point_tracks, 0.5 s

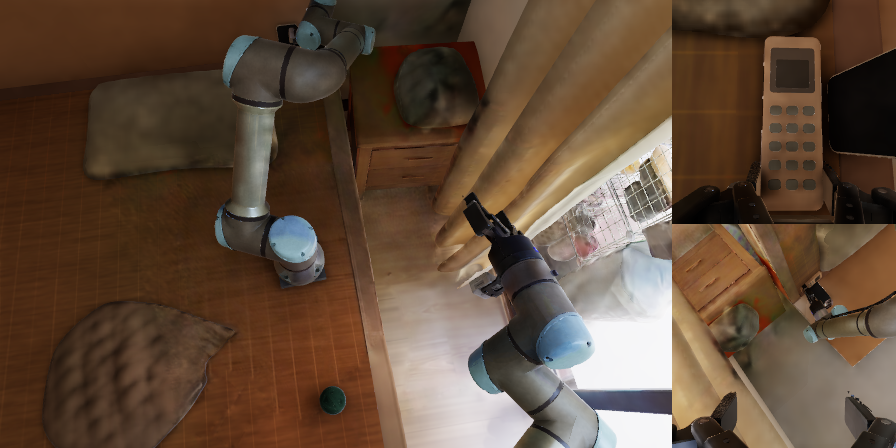R 282 -36 838, -14 -69 71, -78 -37 -51, 87. L -97 -552 1559, -21 37 90, -13 -93 35, 51. Camera 1284, 0 -36 -93
0: (510.3, 251.0, 0.752)
1: (500.3, 215.6, 0.865)
2: (466.2, 193.5, 0.810)
10: (314.3, 43.5, 1.451)
11: (307.6, 60.7, 1.572)
12: (309.9, 76.6, 1.547)

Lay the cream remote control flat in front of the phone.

0: (510.2, 250.9, 0.752)
1: (500.4, 215.6, 0.865)
2: (466.3, 193.4, 0.810)
10: (313.8, 42.7, 1.457)
11: (307.9, 64.4, 1.571)
12: (308.8, 71.2, 1.560)
